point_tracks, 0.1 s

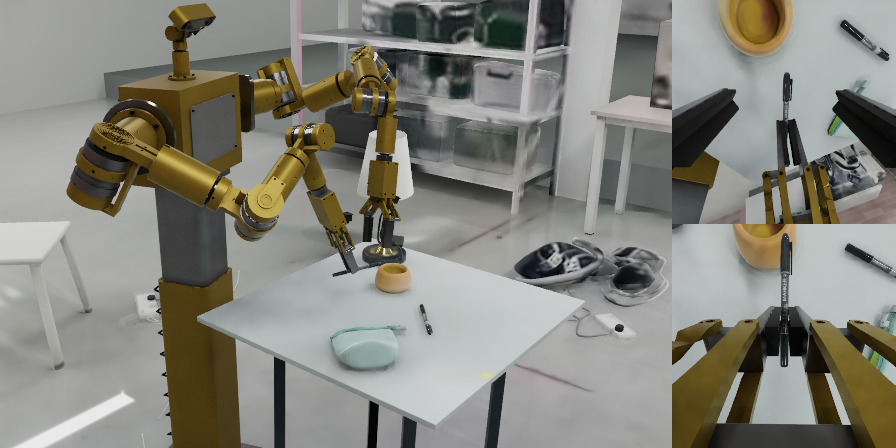R 39 108 1921, 35 83 44, 45 26 -85, 7. L 106 60 1951, -8 99 9, 44 12 -89, 91. Camera 862, 0 -94 -34
0: (334.9, 227.4, 1.868)
1: (348.7, 264.3, 1.932)
2: (353.7, 267.6, 1.909)
10: (380.5, 201.4, 1.940)
11: (387.1, 250.3, 1.902)
12: (366.2, 243.9, 2.000)

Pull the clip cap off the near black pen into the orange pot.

0: (334.9, 227.3, 1.868)
1: (349.4, 264.7, 1.929)
2: (353.1, 267.1, 1.912)
10: (380.5, 201.3, 1.940)
11: (386.9, 250.2, 1.903)
12: (366.5, 244.0, 1.999)
